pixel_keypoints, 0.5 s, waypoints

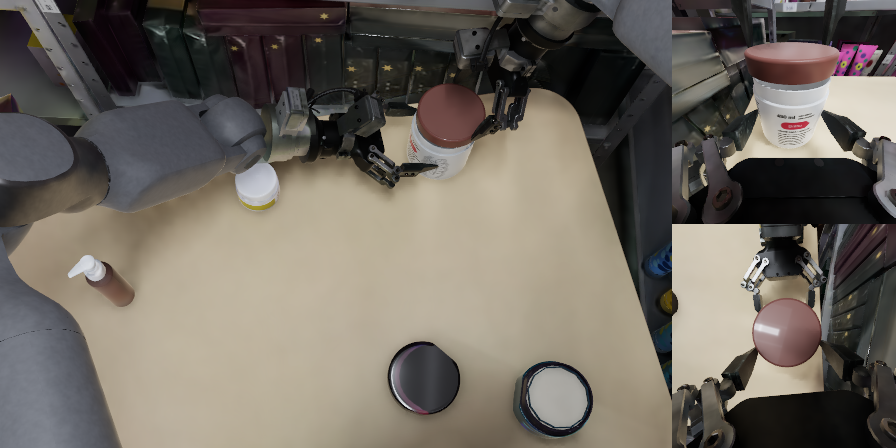R 176 -156 935, -33 40 85, -22 -91 35, 87. L 135 -123 992, 94 -3 35, 16 92 -36, 88. Camera 928, 0 -37 -93

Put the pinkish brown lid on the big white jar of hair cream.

R669266521631385522613302515 L516373501599420502584332499
